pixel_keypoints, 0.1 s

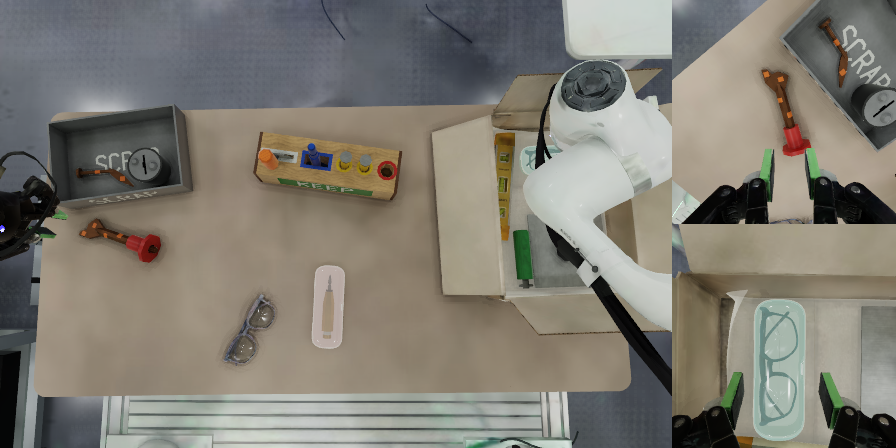R 455 -137 834, 44 9 89, 3 99 -11, 69. L -467 -1 717, 1 8 100, 54 -84 6, 31. Camera 904, -1 -11 -99

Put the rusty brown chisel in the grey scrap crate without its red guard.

R739368500734360500738427500 L176493540235487534220522533
